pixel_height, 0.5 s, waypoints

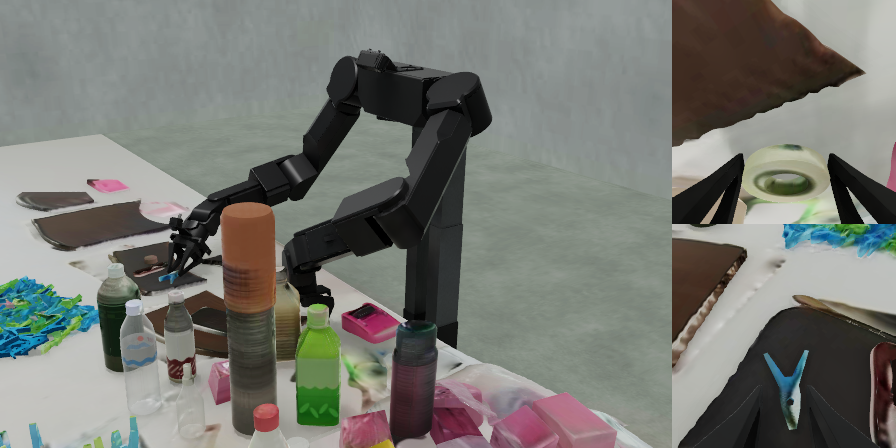R -415 769 1753, -37 59 -72, -88 2 47, 33. L -60 782 1454, 11 97 -20, 93 -3 36, 65. Base. Camera 800, 0 34 94, 100 0 0

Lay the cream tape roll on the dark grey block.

R183256071511513498501 L302320043512467504489 B500500500
